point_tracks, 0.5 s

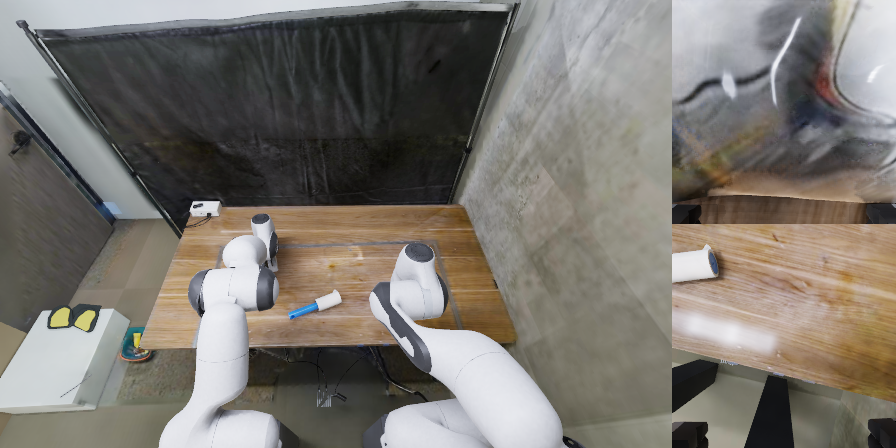R 200 246 927, -1 63 77, 96 -21 19, 78. L -292 158 1343, 0 64 77, -28 -74 61, 78. Camera 1165, 2 -64 -77
0: (406.1, 283.5, 0.834)
1: (384.4, 305.4, 0.918)
2: (412.7, 297.4, 0.936)
10: (268.1, 243.1, 1.250)
11: (271.1, 249.9, 1.373)
12: (274.3, 267.1, 1.313)

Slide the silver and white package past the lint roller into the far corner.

0: (365.8, 280.7, 0.941)
1: (356.0, 308.4, 1.007)
2: (368.8, 286.4, 1.061)
10: (253.9, 246.6, 1.238)
11: (258.1, 253.2, 1.361)
12: (260.7, 270.7, 1.301)
